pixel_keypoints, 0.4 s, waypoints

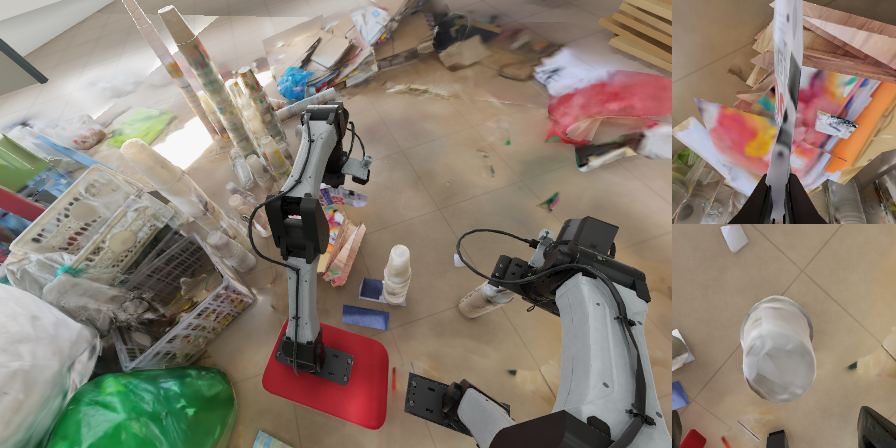R 398 137 547, 25 28 93, 84 41 -35, 85. L -1 -122 749, 7 41 91, -14 91 -40, 8. Camera 964, -16 -49 -86

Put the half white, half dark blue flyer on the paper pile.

R671546406616549423675563441 L453396532465434536464425529
